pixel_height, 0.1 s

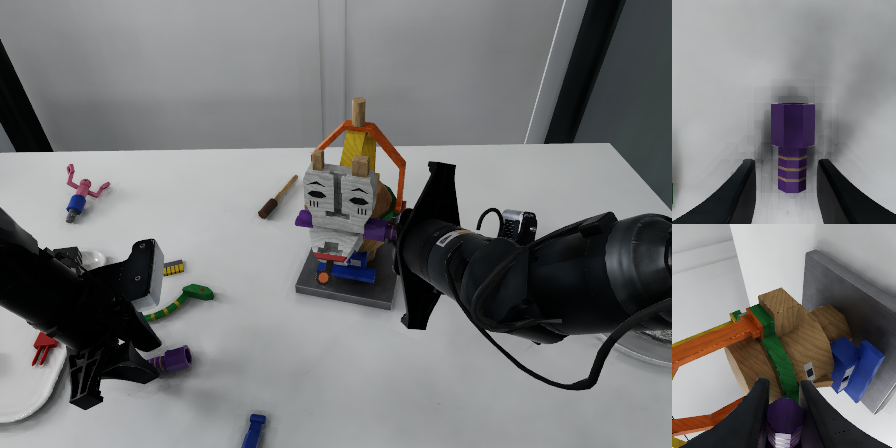R 70 343 388, -24 49 84, -17 83 -53, 15. L -220 448 300, 39 91 10, 22 2 -97, 34. Camera 470, -1 65 76, 100 1 0

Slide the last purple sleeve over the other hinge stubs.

R397233129500498500485 L149361017498501500499
